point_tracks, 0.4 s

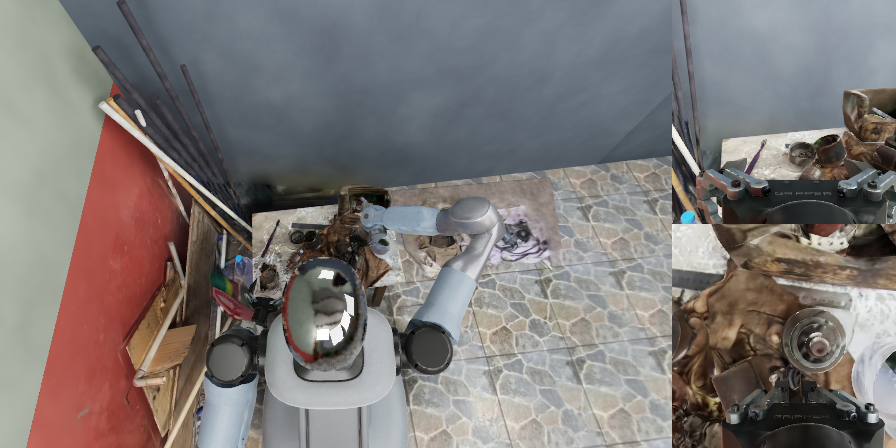R 78 98 1437, -18 39 90, 98 -3 20, 15. L -221 193 1235, 13 -71 69, 99 10 -9, 103. Camera 1339, -1 -47 -88
0: (362.8, 237.8, 1.329)
1: (351.3, 248.5, 1.434)
2: (359.6, 248.2, 1.441)
10: (262.4, 310.1, 1.152)
11: (289.5, 281.8, 1.229)
12: (254.7, 277.6, 1.240)

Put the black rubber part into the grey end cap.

0: (365.8, 233.0, 1.288)
1: (355.5, 244.3, 1.394)
2: (360.5, 244.1, 1.398)
